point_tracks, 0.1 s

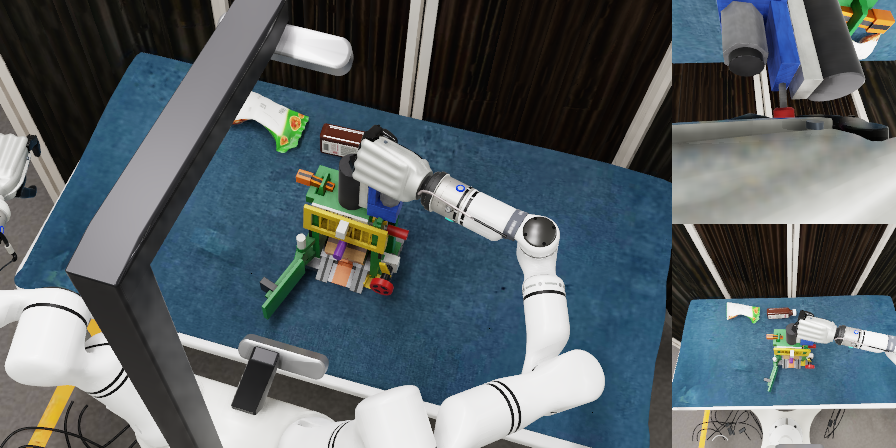R 74 -113 1425, -2 -27 96, -98 -18 -7, 15, tips -13 83 137, -25 115 136, -27 81 80, -45 84 77, -63 89 72. L -507 -89 1471, 23 9 97, 8 -99 7, 49, tips 12 70 142, 25 135 141, 30 85 81, 49 88 78, 67 93 74. Camera 1502, 0 -50 -87
0: (387.0, 169.6, 1.309)
1: (391.9, 156.3, 1.426)
2: (370.7, 152.3, 1.424)
3: (-0.013, 0.083, 0.137)
4: (-0.025, 0.115, 0.136)
5: (-0.027, 0.081, 0.080)
6: (-0.045, 0.084, 0.077)
7: (-0.063, 0.089, 0.072)
10: (-10.1, 159.5, 1.355)
11: (36.2, 150.8, 1.474)
12: (31.7, 191.6, 1.469)
13: (0.012, 0.070, 0.142)
14: (0.025, 0.135, 0.141)
15: (0.030, 0.085, 0.081)
16: (0.049, 0.088, 0.078)
17: (0.067, 0.093, 0.074)

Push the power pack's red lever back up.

0: (387.0, 169.6, 1.309)
1: (387.3, 155.4, 1.426)
2: (375.3, 153.1, 1.424)
10: (-10.1, 159.4, 1.355)
11: (36.4, 149.5, 1.474)
12: (31.6, 192.7, 1.468)
